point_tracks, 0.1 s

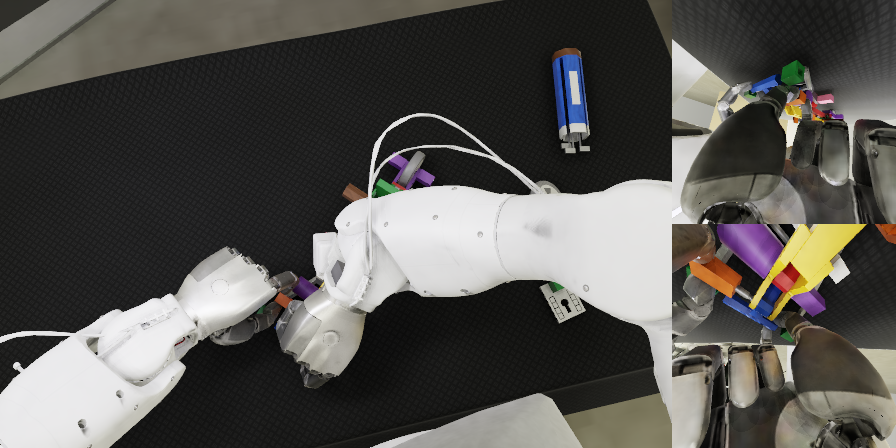R -31 175 889, -27 28 92, 60 -71 39, 11, tips -39 -87 192, -38 -105 193, -20 -77 100, 0 -78 94, 18 -84 82. L -74 103 885, 40 13 91, 43 -90 -6, 10, tips -39 87 190, -40 106 191, -22 77 101, -3 78 96, 16 84 85. Camera 940, 0 -26 -97
0: (337.2, 342.1, 0.778)
1: (306.7, 360.5, 0.883)
2: (320.4, 342.8, 0.895)
3: (-0.039, -0.087, 0.192)
4: (-0.038, -0.105, 0.193)
5: (-0.020, -0.077, 0.100)
6: (0.000, -0.078, 0.094)
7: (0.018, -0.084, 0.082)
10: (233.9, 297.0, 0.777)
11: (286.4, 289.3, 0.884)
12: (277.0, 309.1, 0.886)
13: (-0.039, 0.087, 0.190)
14: (-0.040, 0.106, 0.191)
15: (-0.022, 0.077, 0.101)
16: (-0.003, 0.078, 0.096)
17: (0.016, 0.084, 0.085)

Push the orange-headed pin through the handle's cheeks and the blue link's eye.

0: (337.0, 342.0, 0.778)
1: (309.2, 357.2, 0.885)
2: (318.0, 345.9, 0.893)
10: (236.1, 298.2, 0.776)
11: (286.8, 293.8, 0.884)
12: (280.5, 306.8, 0.886)
13: (-0.040, 0.086, 0.190)
